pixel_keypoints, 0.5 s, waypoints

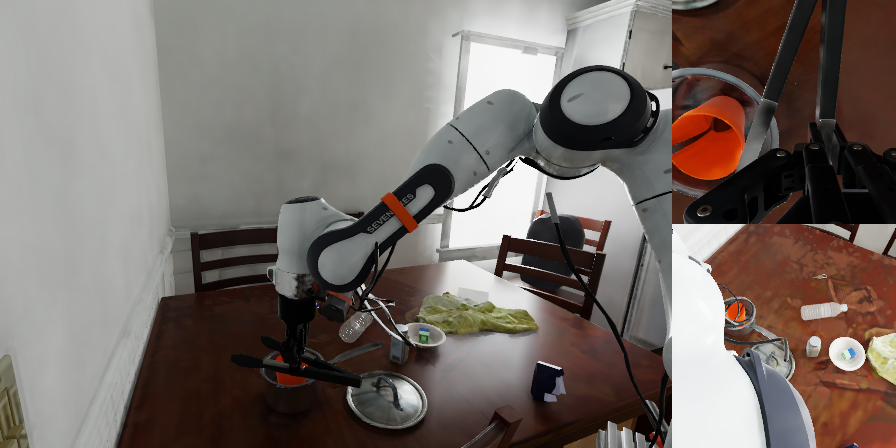R -82 294 692, -5 98 20, -19 19 -96, 11. Camera 601, 3 -97 -22

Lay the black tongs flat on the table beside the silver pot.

R382710449388785447381796463
